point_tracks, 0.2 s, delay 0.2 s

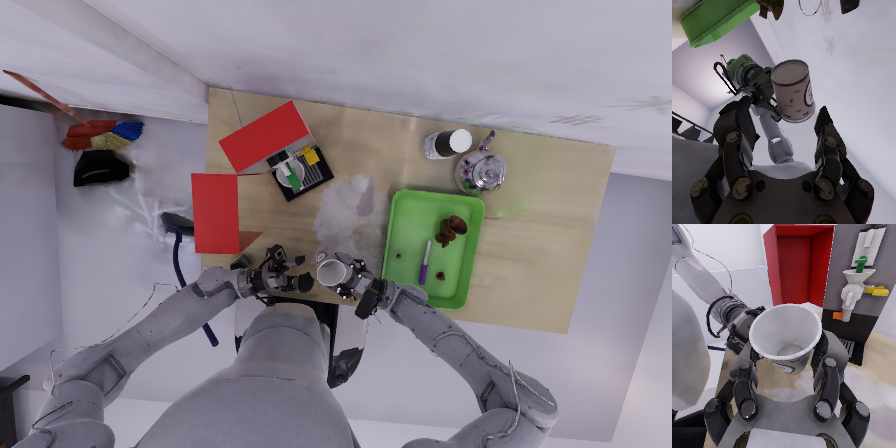R -16 114 762, -88 -43 -21, 46 -88 -9, 73. L -77 123 789, 98 -20 -7, -20 -79 -58, 73. Camera 912, 1 18 -98
0: (369.7, 286.7, 0.788)
1: (321.6, 284.0, 0.766)
2: (338.1, 252.5, 0.758)
10: (263.5, 279.0, 0.797)
11: (302.4, 257.9, 0.762)
12: (311.4, 282.3, 0.816)

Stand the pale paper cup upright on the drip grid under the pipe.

0: (366.2, 248.5, 0.804)
1: (319.8, 239.8, 0.800)
2: (336.0, 212.3, 0.795)
10: (246.2, 288.5, 0.770)
11: (288.1, 267.5, 0.756)
12: (293.3, 278.5, 0.813)
